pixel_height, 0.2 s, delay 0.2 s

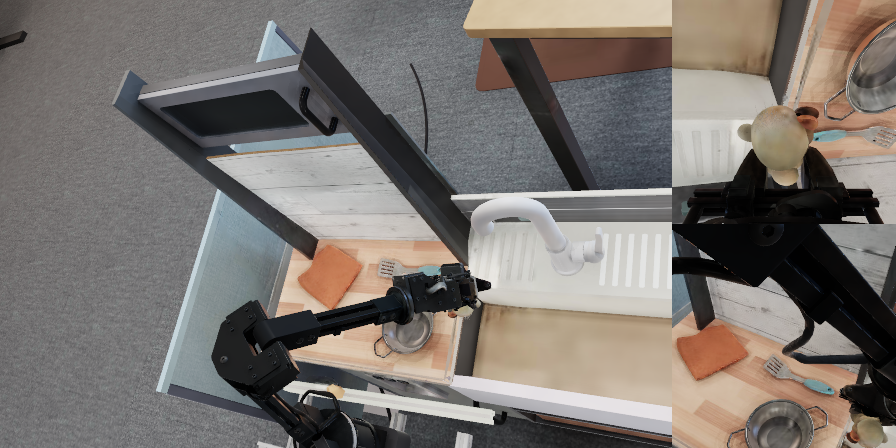R -283 837 355, -19 90 40, -97 -23 5, 27. Camera 913, -46 75 48, 86 52 0

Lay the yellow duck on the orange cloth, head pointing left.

R413284079453545520489
